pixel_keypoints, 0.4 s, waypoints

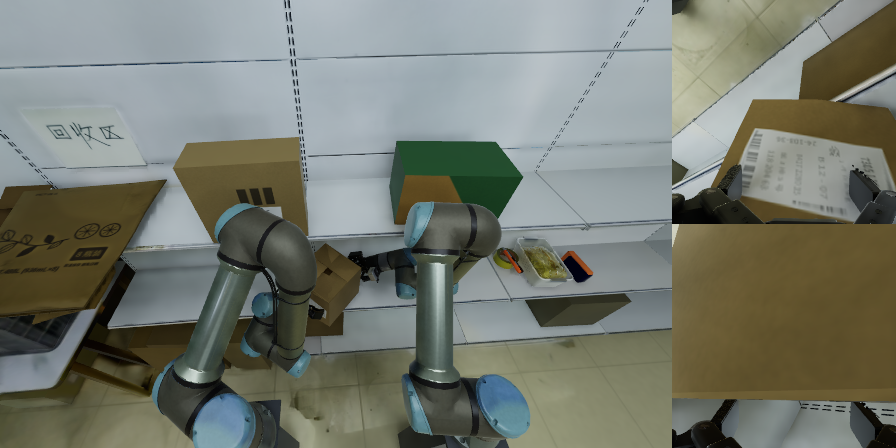R 53 203 1186, -81 25 53, -47 -81 -34, 88. L -88 333 1066, 43 28 86, -79 -35 51, 87. Camera 1123, -1 -69 -72

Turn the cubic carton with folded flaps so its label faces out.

R535562503517581502506555502 L462623503470614499487632505
